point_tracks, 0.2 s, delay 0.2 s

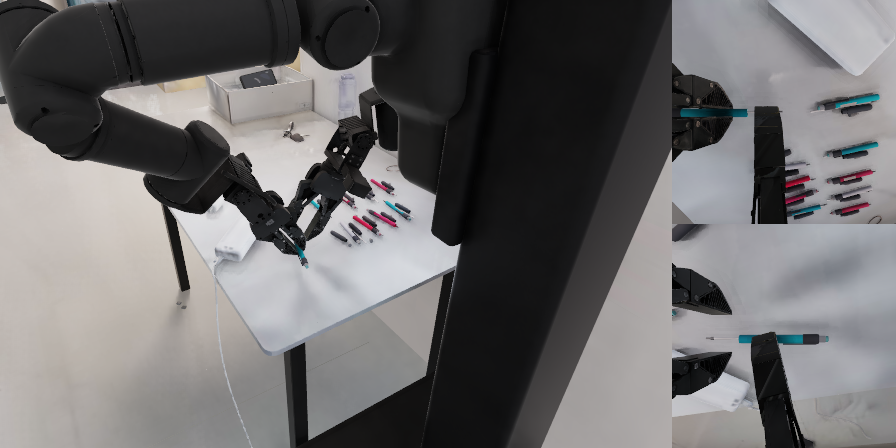R -88 16 1012, -49 81 33, -82 -29 -50, 43. L -83 46 967, 36 49 80, 83 -55 -4, 11. Camera 617, 1 -84 -54
0: (322.2, 185.5, 0.973)
1: (308.1, 235.2, 1.028)
2: (283.4, 227.1, 0.996)
10: (269.3, 217.2, 0.872)
11: (302.5, 241.7, 0.967)
12: (290.4, 249.8, 0.968)

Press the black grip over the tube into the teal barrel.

0: (327.6, 178.0, 0.968)
1: (314.5, 228.4, 1.025)
2: (289.5, 221.0, 0.992)
10: (269.2, 217.3, 0.872)
11: (300.3, 243.1, 0.967)
12: (292.4, 248.4, 0.968)
